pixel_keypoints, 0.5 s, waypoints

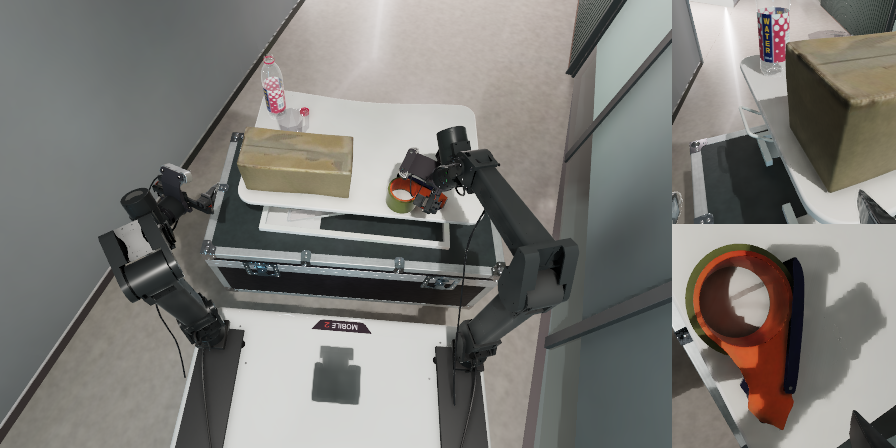R 238 -100 962, -10 4 99, 45 -89 8, 83. L -351 -112 989, 42 -66 62, 90 37 -21, 87. Camera 935, 1 -48 -88

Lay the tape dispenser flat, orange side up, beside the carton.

R614433494584468498605410491 L335480500385448499349424501
